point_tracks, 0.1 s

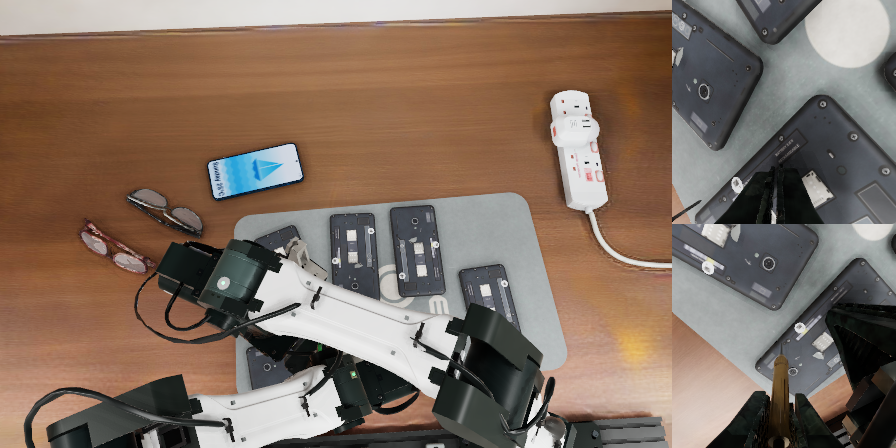R -89 142 773, 1 35 94, 80 56 -22, 10. L -28 183 850, -17 -15 97, 73 64 23, 0. Camera 886, -1 -34 -94
0: (258.5, 310.3, 0.660)
1: (262.2, 321.8, 0.776)
2: (279.2, 334.9, 0.770)
10: (330.8, 379.7, 0.734)
11: (322.4, 350.0, 0.853)
12: (312.6, 342.1, 0.848)

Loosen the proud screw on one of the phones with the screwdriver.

0: (259.9, 316.0, 0.665)
1: (267.1, 329.1, 0.779)
2: (278.6, 337.5, 0.775)
10: (331.3, 380.0, 0.735)
11: (323.0, 351.4, 0.854)
12: (313.2, 343.5, 0.849)
